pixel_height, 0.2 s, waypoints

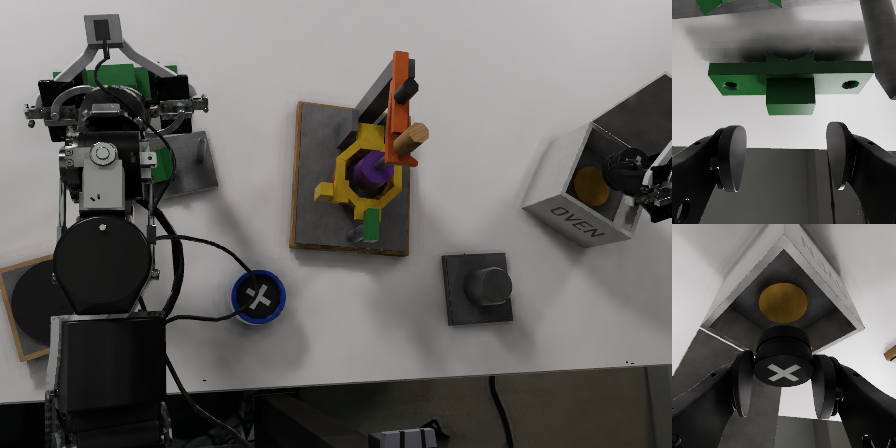R 516 577 191, -12 91 40, -95 1 -31, 47. L -78 629 269, -11 69 72, -99 0 -15, 62. Camera 707, 24 95 18, 97 -25 0

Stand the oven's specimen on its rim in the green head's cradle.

R634174138500497505483 L138088107523518499503
